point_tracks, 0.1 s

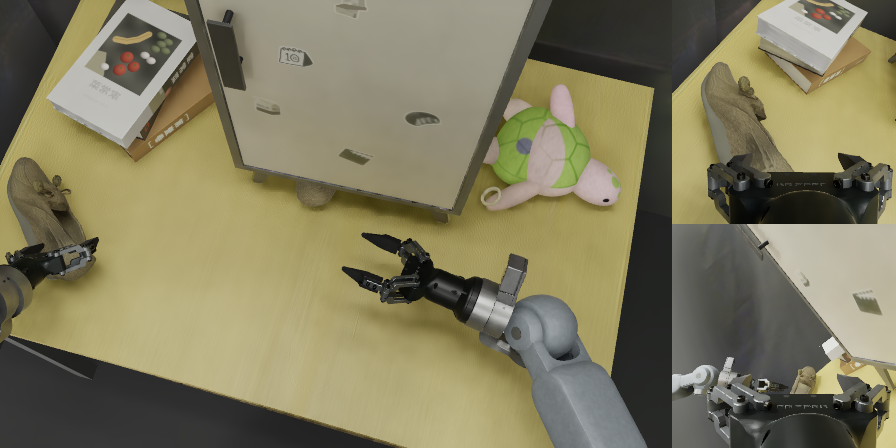R 24 38 1084, -91 -39 12, 30 -45 84, 101. L -446 29 1240, 17 -35 92, 97 -10 -22, 101. Camera 1283, 0 -35 -94
0: (428.6, 282.1, 1.070)
1: (340.6, 270.5, 1.033)
2: (363.7, 231.0, 1.135)
10: (31.4, 269.8, 1.130)
11: (103.1, 237.3, 1.227)
12: (38.7, 244.5, 1.254)

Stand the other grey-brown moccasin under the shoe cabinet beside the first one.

0: (428.6, 282.1, 1.070)
1: (340.4, 270.7, 1.033)
2: (363.8, 230.8, 1.135)
10: (13.8, 264.7, 1.126)
11: (85.1, 232.1, 1.227)
12: (21.7, 247.5, 1.252)
